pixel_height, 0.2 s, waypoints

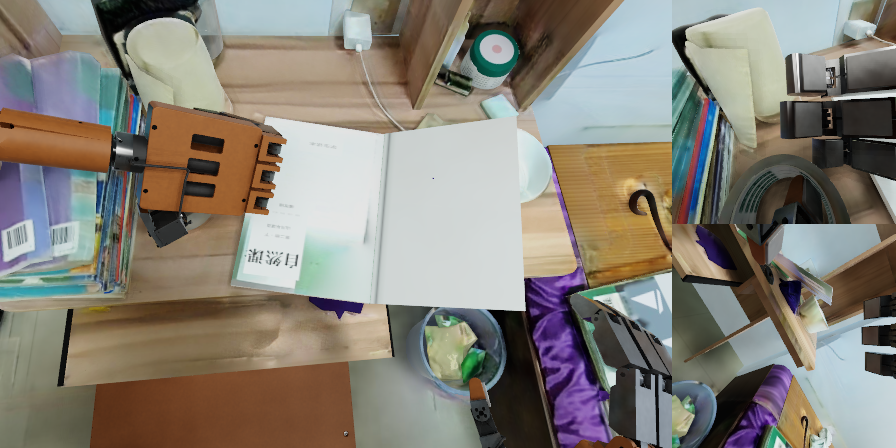R 280 524 -16, -32 71 63, -92 -7 -39, 114, tips -129 -32 146, -226 -162 111, -203 -195 108, -176 -221 95. L -155 565 279, -56 65 52, 68 0 73, 0, tips -138 69 118, -123 93 109, -69 87 97, -47 111 86. Camera 601, 8 94 34, 100 -9 0

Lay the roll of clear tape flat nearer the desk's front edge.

R513377076500500500500t500500500m500500500r500500500 L201182055501500500500t500500500i500500500
